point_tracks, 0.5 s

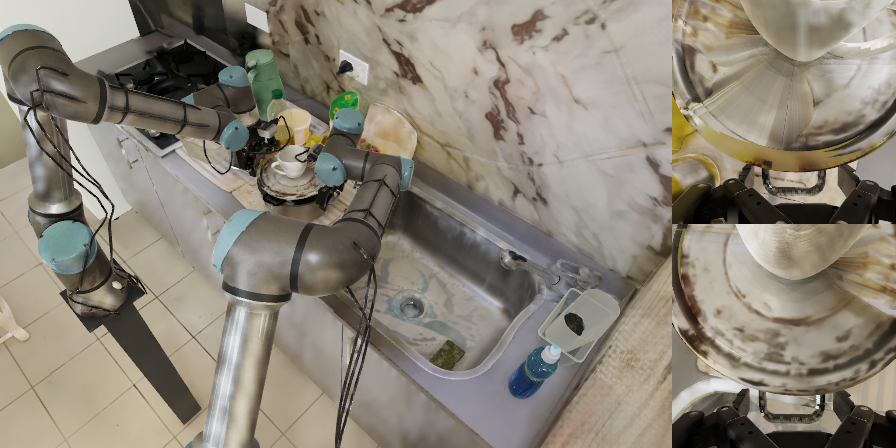R -14 -72 1355, -14 57 81, 53 -64 55, 87. L -229 -176 1441, 14 71 69, -53 64 -55, 88. Camera 1297, 0 -64 -77
0: (337.4, 172.6, 1.258)
1: (321.4, 211.0, 1.326)
2: (340.9, 188.6, 1.385)
10: (252.4, 135.3, 1.359)
11: (251.6, 177.8, 1.412)
12: (273.0, 158.0, 1.471)

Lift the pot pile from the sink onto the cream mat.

0: (339.1, 164.7, 1.231)
1: (322.6, 204.4, 1.299)
2: (342.6, 181.7, 1.358)
10: (249.4, 125.8, 1.336)
11: (248.9, 169.3, 1.390)
12: (270.7, 149.5, 1.449)
